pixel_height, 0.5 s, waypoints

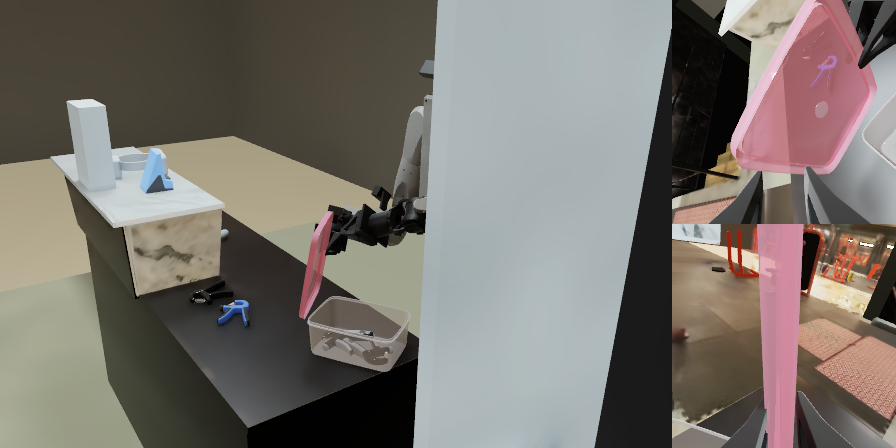R -35 640 1539, -22 7 -97, -96 -18 20, 17. L 29 519 1359, -73 41 55, 66 65 39, 26. Base. Head 0 55. Camera 937, 0 34 94, 100 0 0

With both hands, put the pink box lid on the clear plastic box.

R340253284524498556483 L371252383527481446501 B500500500 E500501
